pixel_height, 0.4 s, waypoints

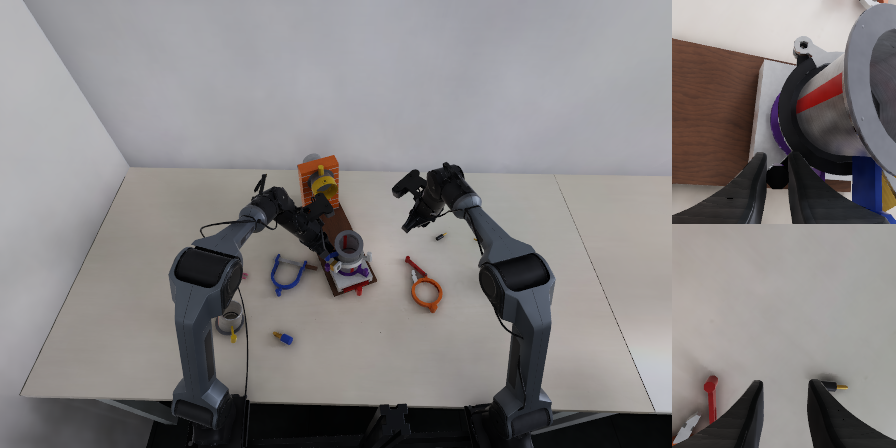R 222 808 575, -2 97 25, 74 -16 65, 25. L -25 834 508, 53 85 1, 42 -24 -87, 12. Camera 929, 0 82 57, 100 0 0

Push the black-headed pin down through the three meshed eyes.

R428220105493446481501 L327246095500500500488
